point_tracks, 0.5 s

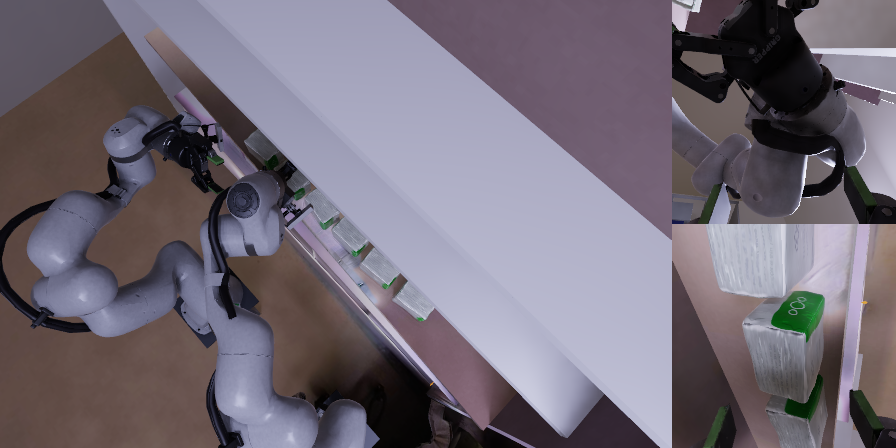R -145 -125 1198, 12 -23 97, -68 69 25, 88. L -283 -112 1068, 76 54 -37, 18 -71 -68, 88. Camera 1237, 0 -28 -96
0: (272.2, 185.1, 1.082)
1: (296.4, 164.6, 1.184)
2: (271.0, 192.5, 1.211)
10: (190.2, 155.0, 1.112)
11: (220.9, 160.6, 1.032)
12: (221.1, 194.9, 1.105)

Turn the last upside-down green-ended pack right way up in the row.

0: (261.6, 185.3, 1.050)
1: (286.2, 164.5, 1.154)
2: (260.4, 193.4, 1.179)
10: (190.2, 154.9, 1.113)
11: (220.9, 160.5, 1.032)
12: (221.2, 194.8, 1.105)
